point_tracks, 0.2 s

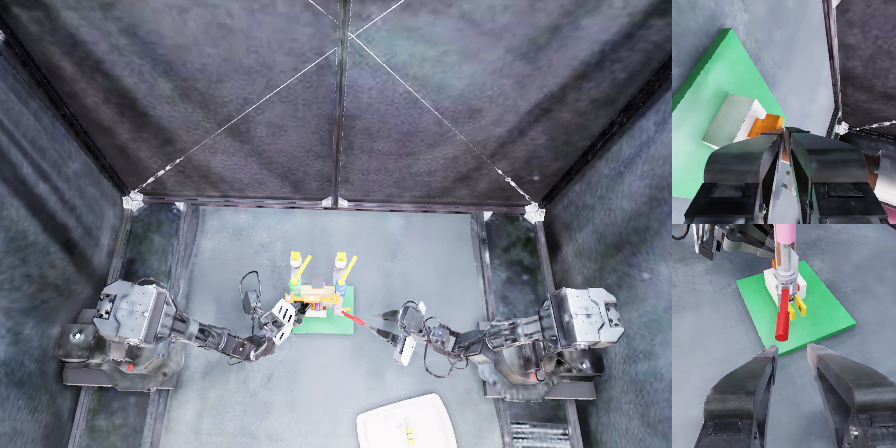R 97 244 1170, -86 -14 50, 38 -82 42, 21. L -70 200 1211, 56 -40 73, 32 -70 -64, 0. Camera 1256, 3 -42 -90
0: (421.4, 335.7, 1.110)
1: (372.5, 330.8, 1.161)
2: (378.2, 315.6, 1.178)
10: (278.0, 328.9, 1.124)
11: (309.5, 300.1, 1.205)
12: (307.3, 304.8, 1.218)

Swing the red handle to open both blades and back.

0: (421.4, 336.2, 1.113)
1: (372.8, 331.5, 1.165)
2: (378.5, 316.2, 1.182)
10: (276.9, 329.7, 1.129)
11: (308.2, 301.7, 1.211)
12: (305.7, 306.3, 1.224)
